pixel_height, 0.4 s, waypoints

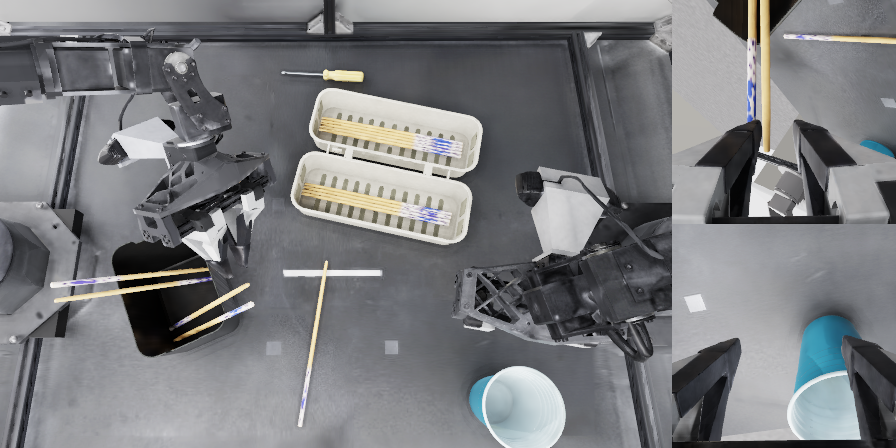R 193 528 51, -1 100 0, 99 1 -17, 56. L -114 508 106, 16 68 -71, 54 54 64, 17. Camera 691, 0 96 28, 100 0 0

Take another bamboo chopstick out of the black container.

R507314162500500500501 L239295157499501501501
